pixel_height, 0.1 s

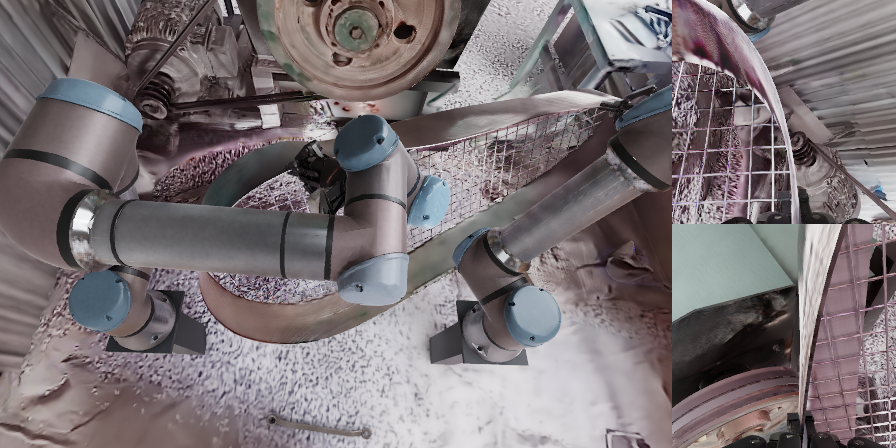R 701 662 668, -82 26 51, -2 88 -48, 5. L -71 583 411, -70 48 53, -23 -85 47, 7. Camera 1447, 2 90 44, 100 -2 0

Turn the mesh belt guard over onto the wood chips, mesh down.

R605107785500500500495 L294168864500501500493
